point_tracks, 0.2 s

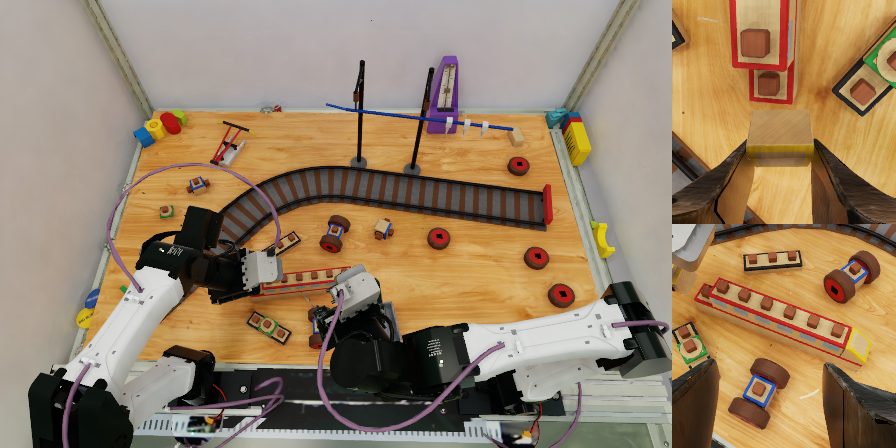R -1 127 753, -47 -58 67, 87 -43 23, 56. L -189 127 928, 48 25 84, 14 92 -36, 31. Camera 953, -2 -51 -86
0: (373.1, 357.6, 0.673)
1: (314.9, 311.9, 0.744)
2: (354.9, 290.3, 0.762)
10: (199.4, 277.7, 0.827)
11: (243.6, 299.1, 0.919)
12: (241.9, 274.8, 0.937)

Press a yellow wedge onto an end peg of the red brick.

0: (373.1, 357.5, 0.673)
1: (314.7, 311.9, 0.744)
2: (354.9, 290.2, 0.762)
10: (201.9, 276.3, 0.832)
11: (244.8, 296.3, 0.925)
12: (243.7, 277.9, 0.940)
